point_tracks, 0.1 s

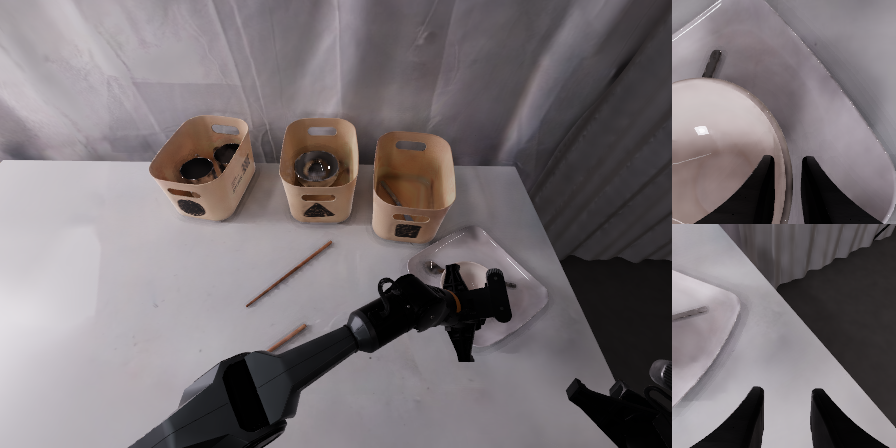R 363 213 383, 47 -10 88, 80 46 -38, 26. L 264 171 602, 68 27 68, 0 93 -37, 13. Camera 638, 0 -61 -80
0: (685.3, 481.3, 0.278)
1: (615.0, 388.2, 0.391)
2: (658.9, 413.5, 0.374)
10: (447.1, 308.1, 0.521)
11: (476.7, 323.3, 0.596)
12: (473.9, 305.2, 0.608)

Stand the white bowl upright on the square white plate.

0: (685.5, 481.6, 0.277)
1: (614.9, 388.1, 0.391)
2: (659.4, 413.8, 0.374)
10: (446.6, 308.6, 0.522)
11: (476.1, 328.8, 0.594)
12: (471.9, 301.8, 0.613)
